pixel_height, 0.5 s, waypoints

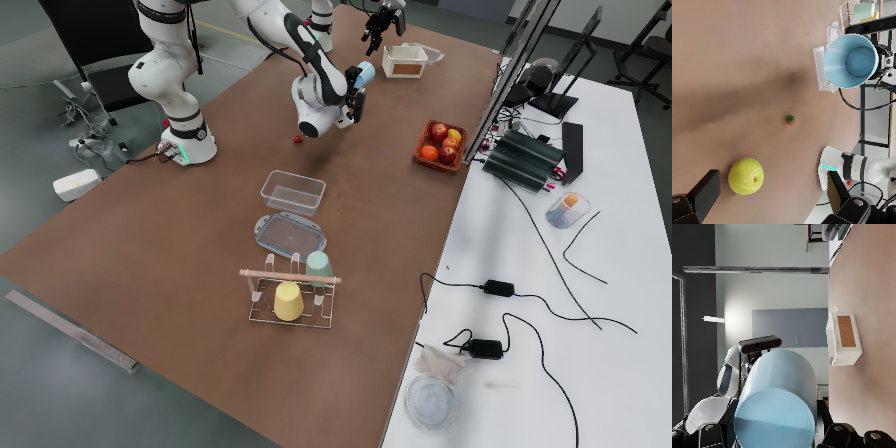R 130 590 1108, 48 -4 87, 1 100 4, 64. L 171 590 1355, -47 59 -66, -35 -81 -47, 88. Camera 863, 6 81 59, 100 -8 0

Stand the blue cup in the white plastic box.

R368070276524505485461 L381046303475493517501
